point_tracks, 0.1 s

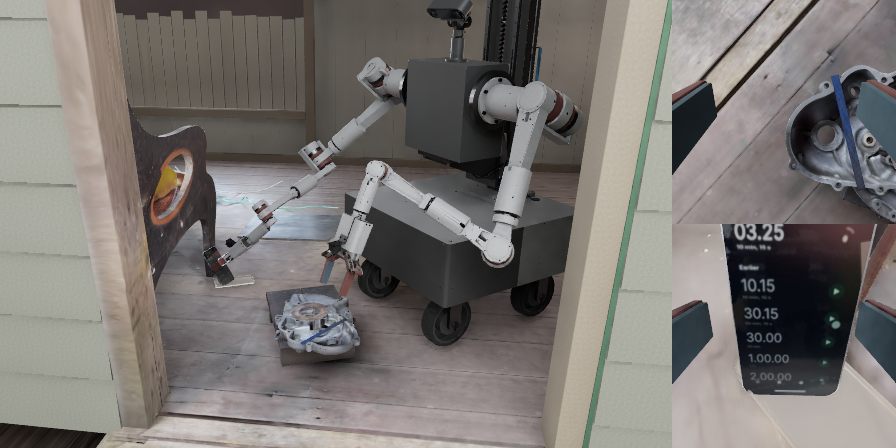R -438 156 2269, -67 51 54, 44 -31 84, 78. L -9 163 1507, -34 94 10, -57 -28 77, 77. Base. Camera 1000, 0 -94 -34
0: (238.7, 249.7, 2.205)
1: (212.4, 270.1, 2.228)
2: (228.0, 260.5, 2.311)
10: (348.6, 244.4, 1.496)
11: (322.0, 282.0, 1.545)
12: (343.6, 296.1, 1.470)
base: (0.000, 0.000, 0.000)

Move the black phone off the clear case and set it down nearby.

0: (238.7, 249.9, 2.207)
1: (212.6, 270.4, 2.231)
2: (228.3, 260.8, 2.314)
10: (348.6, 244.4, 1.496)
11: (321.7, 281.9, 1.545)
12: (343.7, 296.3, 1.469)
